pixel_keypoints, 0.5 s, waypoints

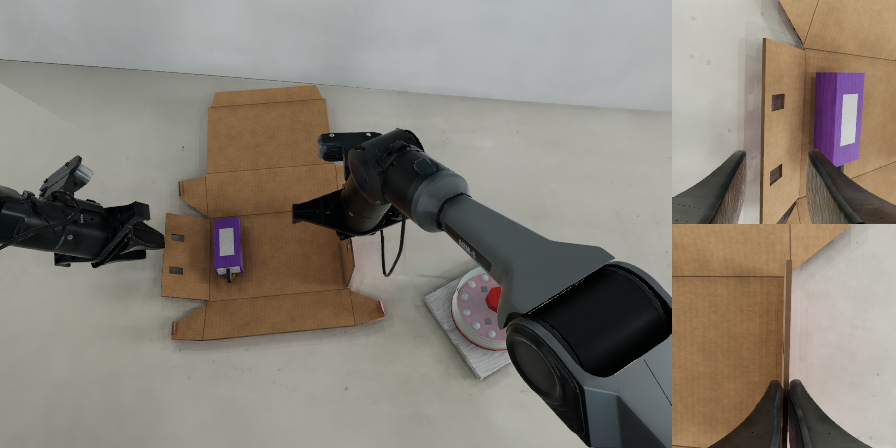R 17 5 755, -15 30 94, 99 -2 16, 2. L -254 27 736, 55 19 82, 81 -38 -45, 30. Camera 713, 0 -51 -86

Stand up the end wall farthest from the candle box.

R500466499500510504513508498 L228506499325520499299541501
